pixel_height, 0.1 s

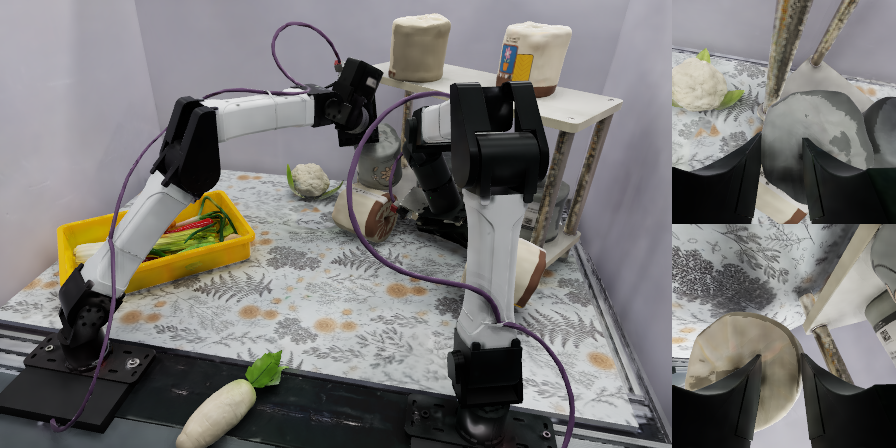R 264 480 732, 44 90 3, 59 -31 75, 36. L 57 376 997, 17 37 91, 98 -16 -12, 34. Camera 597, 0 52 86, 100 0 0

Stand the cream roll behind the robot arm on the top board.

R475239125498500499464 L370141207500506492466
